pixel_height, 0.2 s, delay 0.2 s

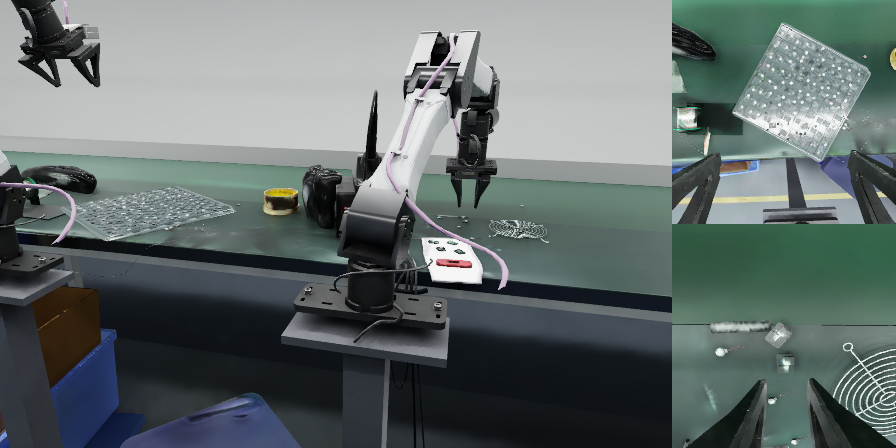R 288 290 1019, 2 100 8, 97 0 -23, 28. L -524 37 1013, 13 89 44, 97 -2 -26, 90. Camera 337, 0 32 95, 100 0 0

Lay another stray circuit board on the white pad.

R467207035501499500501
